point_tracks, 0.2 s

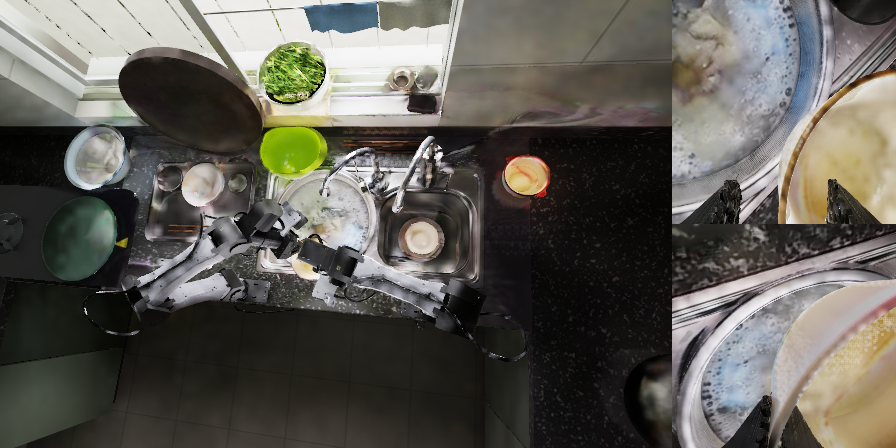R -16 113 1025, -14 11 98, -94 -32 -10, 6. L -105 54 1043, 63 17 76, 56 58 -59, 41. Camera 1155, -17 -21 -96
0: (336.6, 264.7, 0.907)
1: (334.8, 266.1, 1.026)
2: (325.9, 263.2, 1.024)
10: (266.0, 236.7, 0.951)
11: (304.2, 249.8, 1.025)
12: (293.4, 236.5, 1.061)

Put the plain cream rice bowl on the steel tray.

0: (336.7, 264.7, 0.907)
1: (333.8, 265.8, 1.026)
2: (327.0, 263.6, 1.024)
10: (267.5, 236.8, 0.957)
11: (305.0, 250.7, 1.030)
12: (294.0, 237.7, 1.067)
